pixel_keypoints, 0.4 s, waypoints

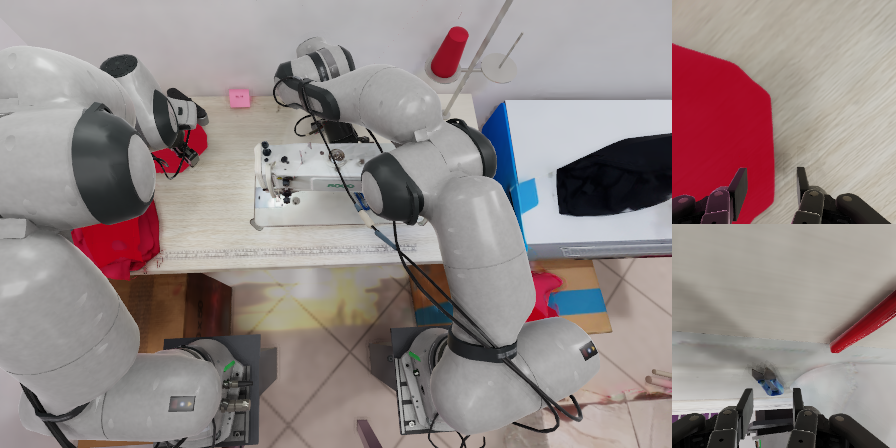R 54 -138 975, 34 85 39, 92 -39 5, 38. L -419 -184 970, -4 31 95, 79 60 -16, 45. Camera 919, 5 -31 -95

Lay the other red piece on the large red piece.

R505367502508434501529421502 L334367500359411501345394500
